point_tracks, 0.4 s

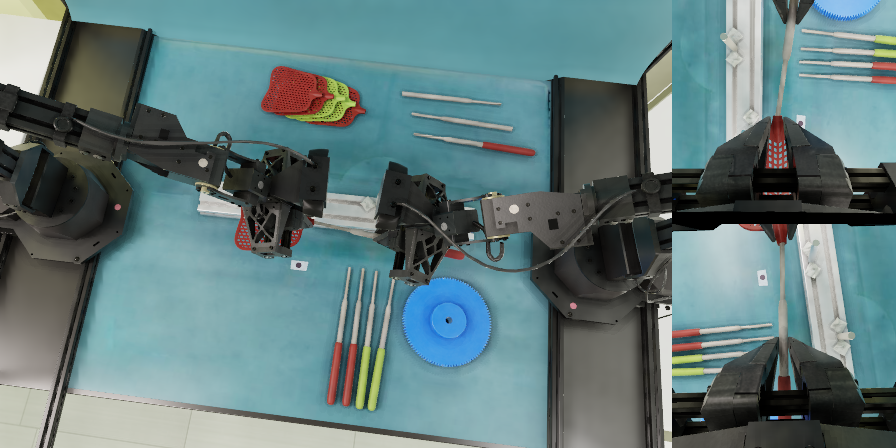R 70 18 766, -59 12 80, 22 -93 30, 8. L -42 -7 767, 52 28 81, -8 96 -28, 8. Camera 897, 1 -29 -96
0: (441.5, 226.5, 0.669)
1: (380.2, 244.7, 0.761)
2: (383.7, 227.4, 0.770)
10: (257.4, 193.1, 0.670)
11: (307.2, 228.1, 0.763)
12: (309.1, 210.5, 0.771)

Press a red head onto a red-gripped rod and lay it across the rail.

0: (442.6, 218.0, 0.674)
1: (380.6, 237.3, 0.764)
2: (382.7, 225.1, 0.771)
10: (256.4, 187.2, 0.670)
11: (307.3, 223.4, 0.761)
12: (309.4, 211.0, 0.767)
